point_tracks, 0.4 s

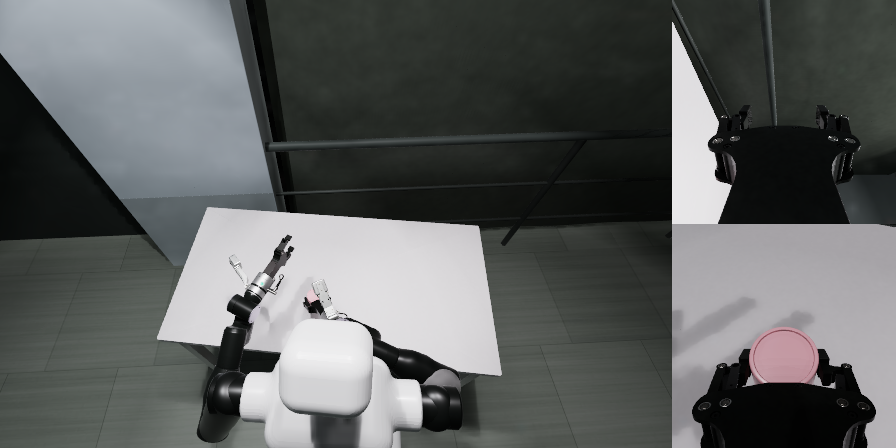R -77 270 1281, -38 -27 89, 91 -30 29, 56. L -160 70 1194, 46 -74 50, 0 -57 -82, 67. Camera 1304, 0 -56 -83
0: (326.4, 314.5, 1.175)
1: (305.1, 301.9, 1.270)
2: (324.3, 294.4, 1.292)
10: (269.4, 273.2, 1.134)
11: (287.4, 237.9, 1.158)
12: (290.3, 251.2, 1.230)

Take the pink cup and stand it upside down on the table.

0: (325.4, 315.8, 1.184)
1: (306.8, 303.4, 1.284)
2: (322.7, 296.3, 1.300)
10: (269.4, 273.3, 1.134)
11: (287.4, 237.9, 1.158)
12: (290.4, 251.2, 1.230)
